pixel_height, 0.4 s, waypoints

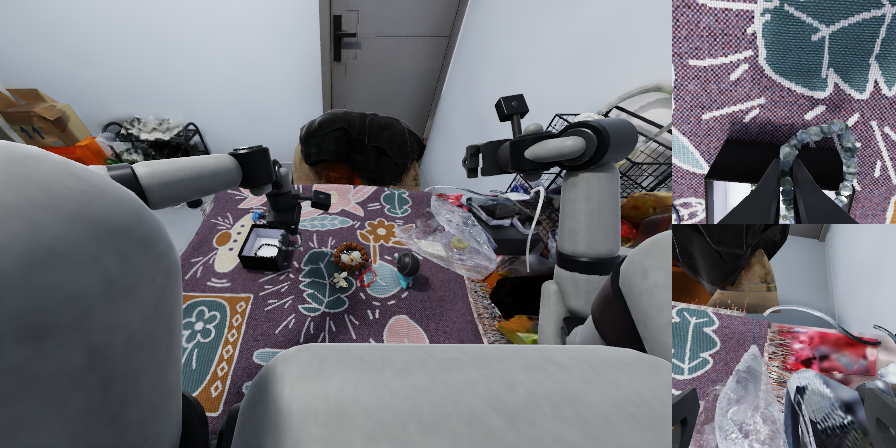R 345 286 484, 8 57 82, 99 -16 2, 89. L -109 442 406, 12 99 0, 1 0 -100, 6. Base. Camera 551, 0 72 70, 100 0 0

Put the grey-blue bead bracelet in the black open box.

R486160265500500500500 L261228103500488502494 B500500500
